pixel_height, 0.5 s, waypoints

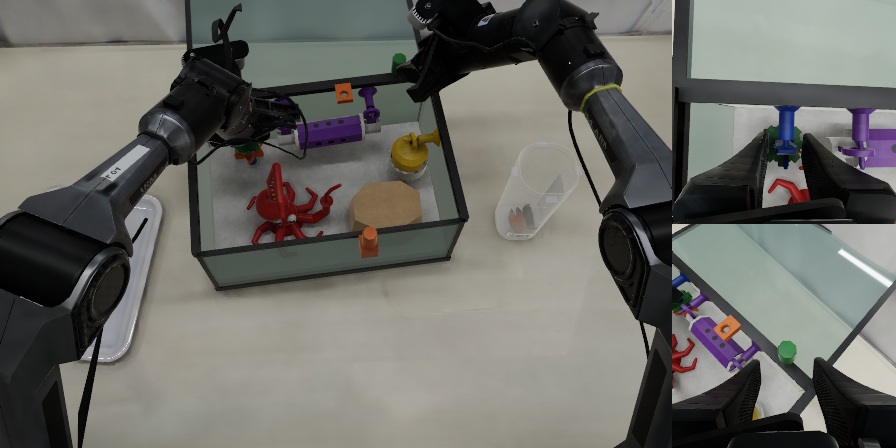R 98 656 527, -53 74 41, 61 1 79, 44. L -140 729 467, -3 92 39, 99 -2 13, 28. Camera 852, -1 92 40, 100 1 0

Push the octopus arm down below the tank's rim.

R417059195500500500501 L270131203503500496472
